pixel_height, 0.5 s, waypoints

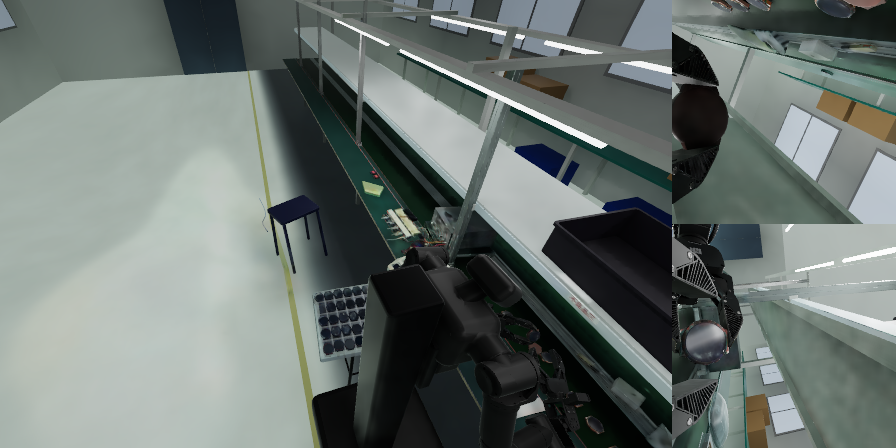R 817 1155 639, 6 -28 96, 99 14 -2, 75. L 815 1168 707, 87 -9 -49, 12 -91 39, 56. Camera 1350, 0 63 78, 100 0 0

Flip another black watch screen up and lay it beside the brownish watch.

R535336190500500500501 L533335183500500500459
